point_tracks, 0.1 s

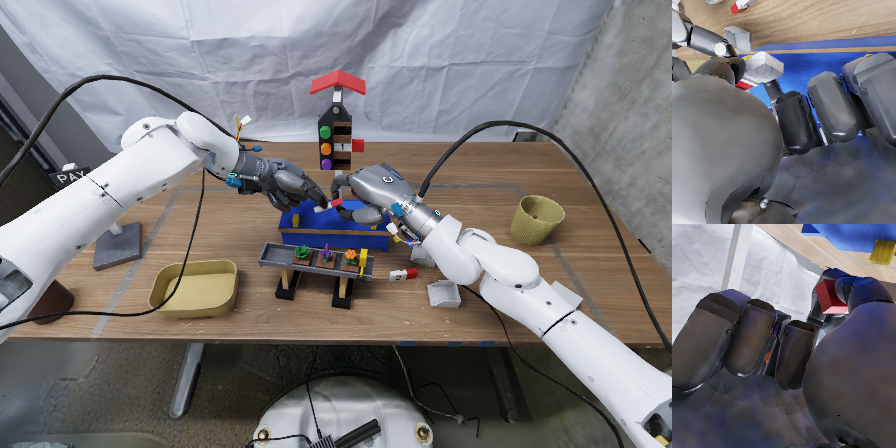R 0 -45 664, -49 16 86, 22 97 -6, 10, tips -64 -155 216, -64 -172 217, -31 -144 124, -10 -148 122, 4 -150 110. L -25 -39 662, 74 67 6, -6 -2 100, 21, tips -48 146 224, -48 177 225, -23 143 133, -4 147 129, 10 155 118. Camera 612, -1 -69 -73
0: (368.7, 188.1, 0.561)
1: (334.5, 195.8, 0.665)
2: (337.6, 209.5, 0.663)
3: (-0.064, -0.155, 0.216)
4: (-0.064, -0.172, 0.217)
5: (-0.031, -0.144, 0.124)
6: (-0.010, -0.148, 0.122)
7: (0.004, -0.150, 0.110)
10: (281.7, 167.2, 0.655)
11: (323.9, 206.1, 0.682)
12: (324.3, 205.4, 0.642)
13: (-0.048, 0.146, 0.224)
14: (-0.048, 0.177, 0.225)
15: (-0.023, 0.143, 0.133)
16: (-0.004, 0.147, 0.129)
17: (0.010, 0.155, 0.118)

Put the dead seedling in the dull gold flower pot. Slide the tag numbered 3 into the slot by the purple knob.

0: (368.7, 188.1, 0.561)
1: (335.0, 198.1, 0.664)
2: (337.1, 207.2, 0.663)
10: (281.7, 167.2, 0.655)
11: (323.8, 206.3, 0.695)
12: (324.5, 205.2, 0.629)
14: (-0.048, 0.176, 0.225)
